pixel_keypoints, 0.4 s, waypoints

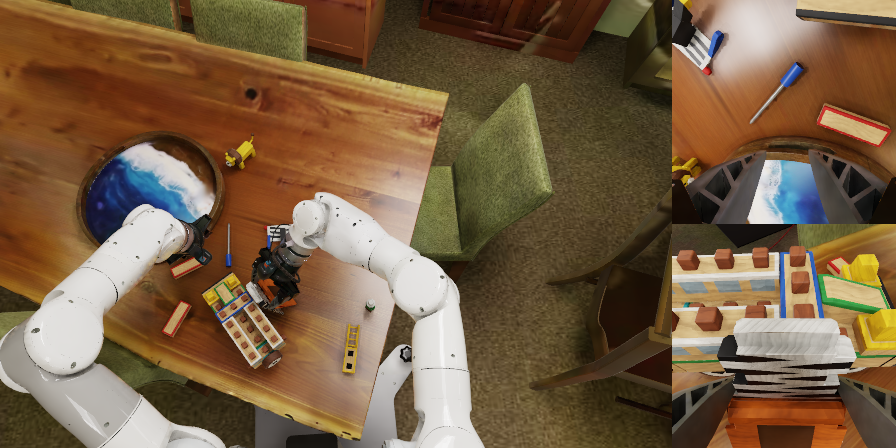R -189 182 1214, -52 68 52, -60 -72 34, 70. L -352 45 1224, 5 10 99, -67 75 -4, 32. Camera 1285, -1 -41 -91

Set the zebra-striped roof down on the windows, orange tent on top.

R437568467447613504427582497 L348521500357539500373513500
